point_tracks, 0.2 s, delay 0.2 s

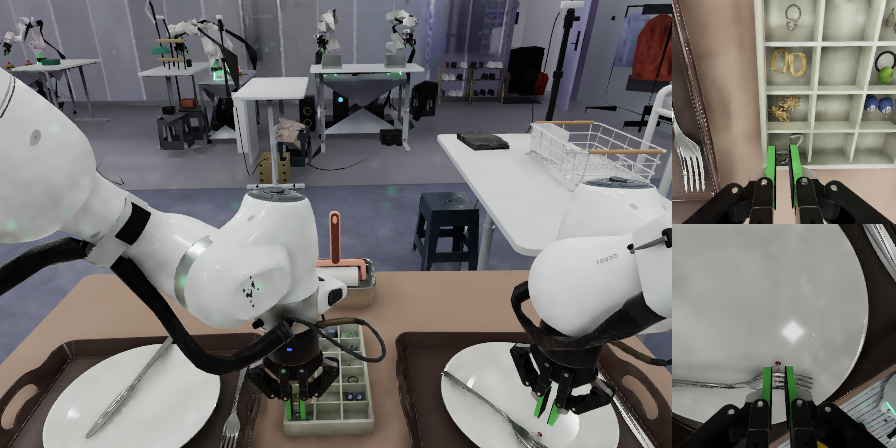R 304 268 620, 0 90 44, 69 32 -65, 15. L -60 276 650, 1 90 43, 100 -1 2, 15. Camera 572, -1 -90 -44
0: (567.0, 345.6, 0.567)
1: (535.7, 403.3, 0.631)
2: (560.2, 417.8, 0.609)
10: (292.4, 344.9, 0.598)
11: (307.8, 406.8, 0.650)
12: (284.7, 407.3, 0.650)

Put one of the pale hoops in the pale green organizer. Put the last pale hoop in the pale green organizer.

0: (567.9, 346.2, 0.568)
1: (536.7, 403.6, 0.632)
2: (561.1, 418.3, 0.609)
10: (289.5, 334.6, 0.591)
11: (310.4, 398.0, 0.644)
12: (276.9, 398.6, 0.643)
